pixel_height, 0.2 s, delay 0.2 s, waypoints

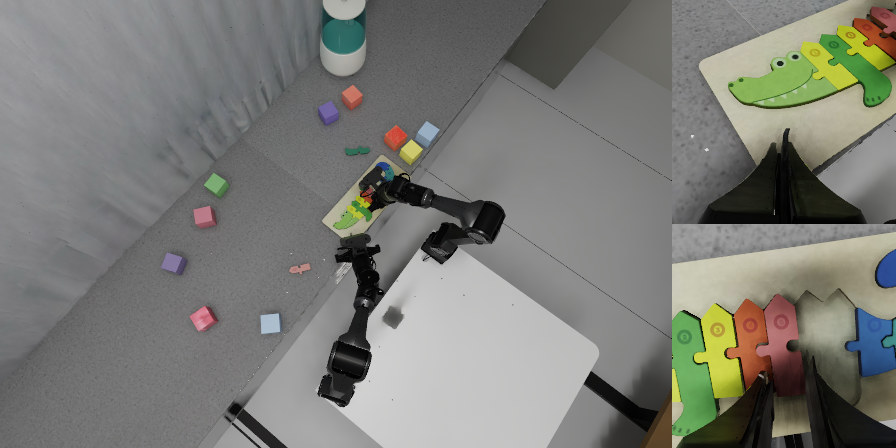R 143 1340 477, -19 94 27, 73 -4 68, 21. L 52 1348 327, -23 63 74, 97 5 25, 0. Camera 1365, 0 96 27, 100 0 0

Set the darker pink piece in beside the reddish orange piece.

R378197022499501500490 L352241015499499501500
